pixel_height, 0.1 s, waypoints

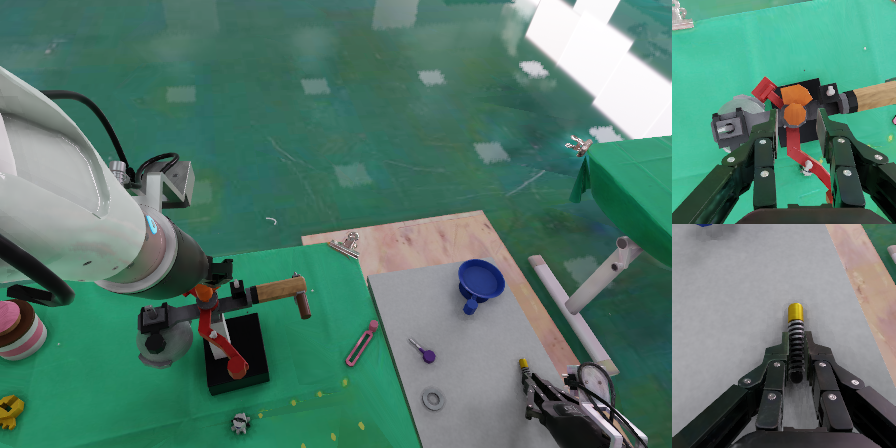R 421 747 285, 1 63 77, 100 0 -2, 13. L -147 477 304, -3 89 46, 100 -1 8, 32. Camera 763, 6 75 65, 100 -7 0

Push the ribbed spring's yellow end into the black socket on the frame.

R540376052500500500487 L199280285500501500501
